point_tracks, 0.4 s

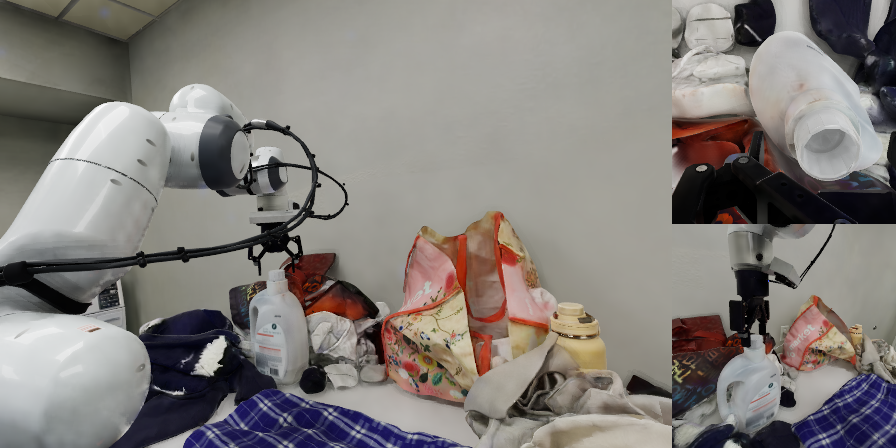R -163 140 1019, 6 100 2, -99 6 -14, 88. Camera 440, -6 -100 -2
0: (274.5, 231.4, 1.017)
1: (296.6, 273.0, 1.027)
2: (257.4, 276.1, 1.012)

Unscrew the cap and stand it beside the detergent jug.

0: (274.4, 231.5, 1.017)
1: (289.1, 273.6, 1.024)
2: (264.5, 275.5, 1.015)
